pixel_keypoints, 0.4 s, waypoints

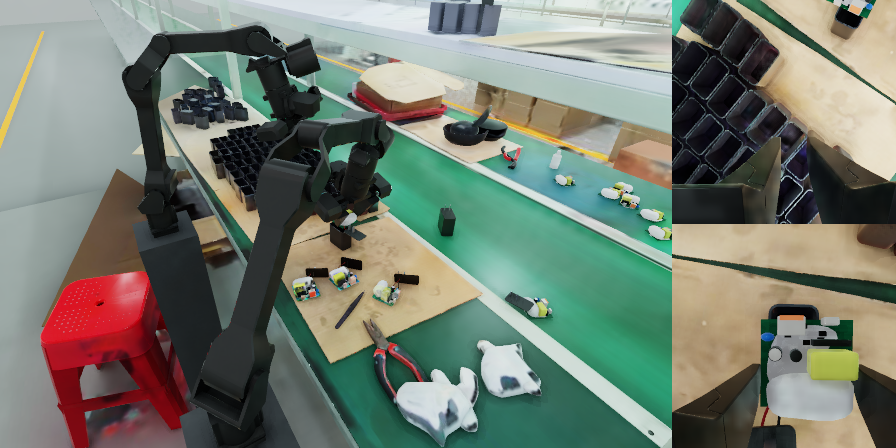R 23 -12 891, -18 66 73, 78 -35 51, 43. L -85 -184 918, 30 79 54, -42 62 -66, 14. Camera 568, -1 -83 -56

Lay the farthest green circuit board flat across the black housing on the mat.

R519436505503495517510491492 L445311500460390497468378502
